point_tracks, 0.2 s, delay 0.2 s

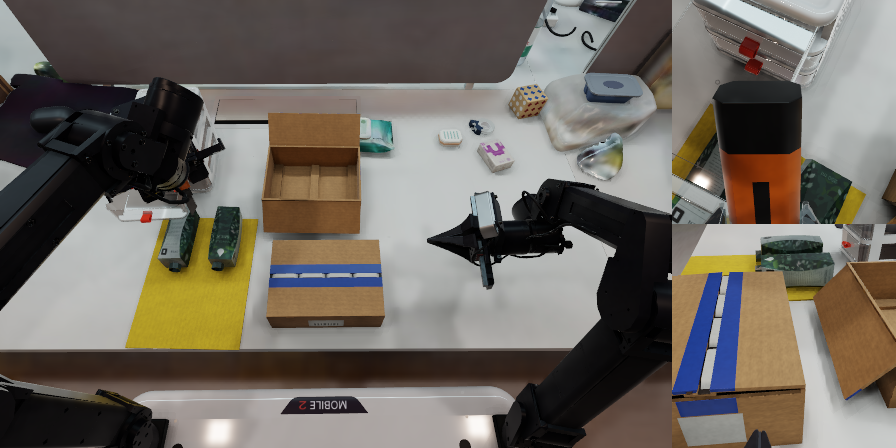R 174 29 645, -98 4 19, 6 -86 50, 0. L -262 -81 602, -29 -6 96, 87 -44 23, 24. Camera 704, 1 -50 -86
0: (509.0, 238.1, 0.622)
1: (435.9, 245.5, 0.640)
2: (435.0, 235.4, 0.650)
10: (163.2, 167.8, 0.488)
11: (188.0, 168.8, 0.607)
12: (162.0, 179.8, 0.597)

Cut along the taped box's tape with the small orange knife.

0: (509.0, 238.0, 0.622)
1: (435.9, 245.5, 0.640)
2: (435.0, 235.4, 0.650)
10: (199.6, 207.2, 0.486)
11: (209.4, 186.0, 0.597)
12: (197.0, 189.6, 0.593)
